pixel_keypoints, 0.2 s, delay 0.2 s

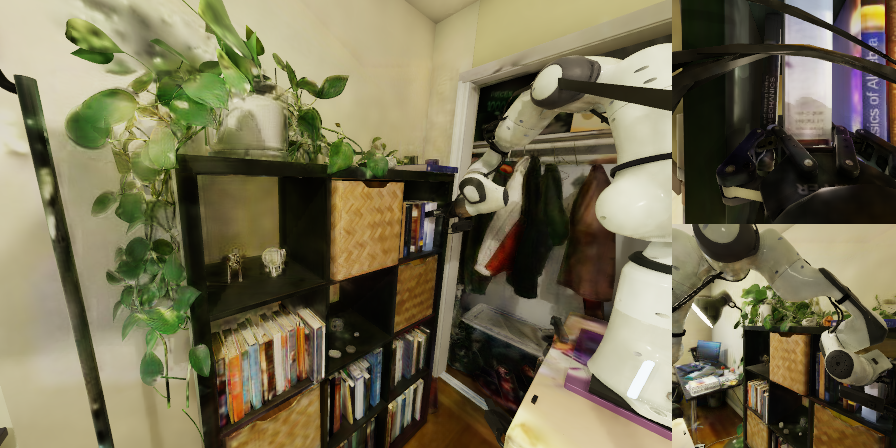R 442 -39 1120, -53 18 83, -83 8 -55, 57. Camera -46, 2 -98 -19

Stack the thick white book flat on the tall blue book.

R614474488594485479589485499
